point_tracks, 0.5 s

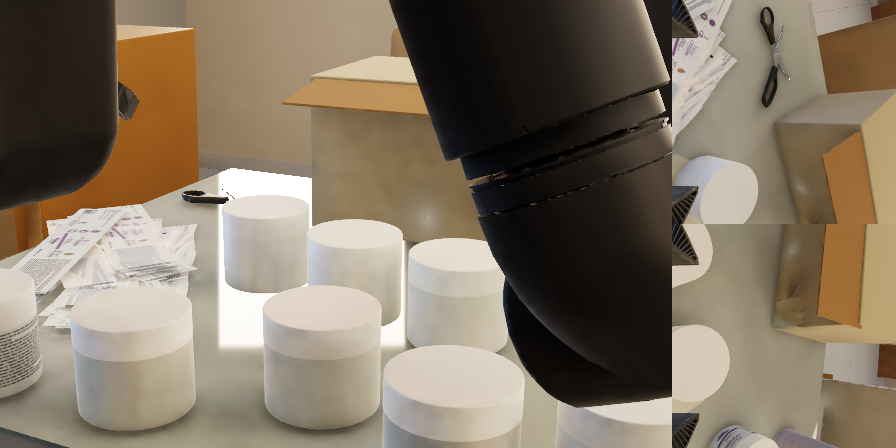R 238 -58 849, 21 35 91, 97 7 -25, 108. L -248 -127 1079, 57 39 73, 71 21 -67, 108. Camera 397, 0 -95 -30
0: (610.7, 95.7, 0.739)
1: (529.8, 155.4, 0.865)
2: (678.9, 163.5, 0.833)
10: (32.2, 56.6, 0.992)
11: (149.8, 119.3, 1.036)
12: (86.6, 104.3, 1.122)

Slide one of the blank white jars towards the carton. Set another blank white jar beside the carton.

0: (650.2, 143.0, 0.751)
1: (550.7, 206.4, 0.867)
2: (696.7, 209.9, 0.852)
10: (83.7, 92.5, 0.994)
11: (198.0, 157.9, 1.028)
12: (139.2, 138.0, 1.121)
